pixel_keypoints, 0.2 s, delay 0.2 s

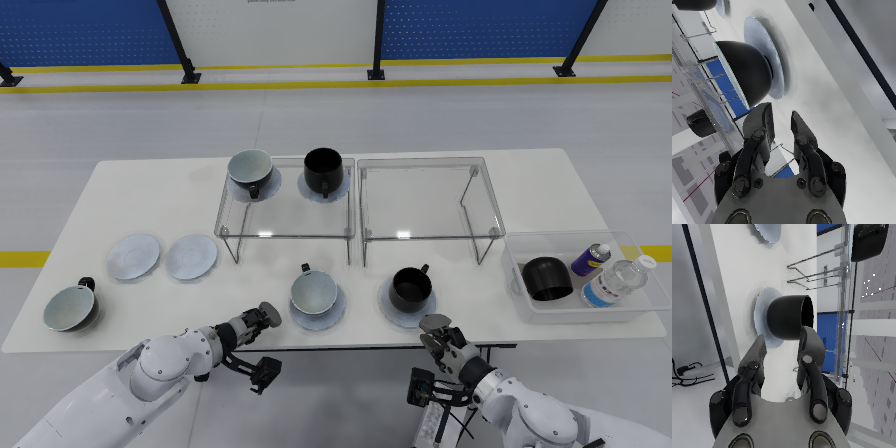R 184 211 701, -48 -39 78, 4 -90 -43, 43. L -140 204 759, 62 -13 78, -49 71 51, 22. Camera 780, -2 -57 -82

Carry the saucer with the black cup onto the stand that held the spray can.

R628717507580672505582640508 L390670500434645498440631502
